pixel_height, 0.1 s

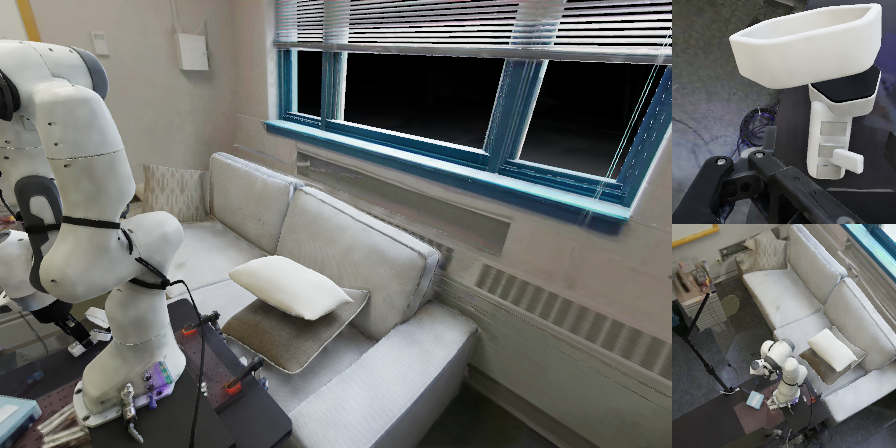R -655 698 652, 11 97 20, 87 0 -50, 77. Camera 1058, 2 44 90, 100 -5 0

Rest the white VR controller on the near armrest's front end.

R082340355499501501501
